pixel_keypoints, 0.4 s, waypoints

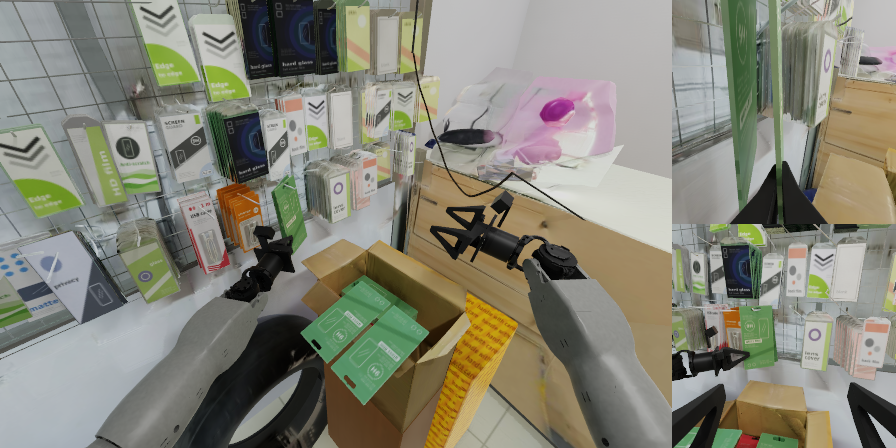R 237 -7 661, -80 -42 43, 59 -45 67, 89. L -128 43 836, 34 -57 75, 93 7 -37, 3. Base. Camera 1737, -2 -84 -54

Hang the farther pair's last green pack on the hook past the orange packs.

R663531500599511504616481497 L430566505455523507451522503 B500500500
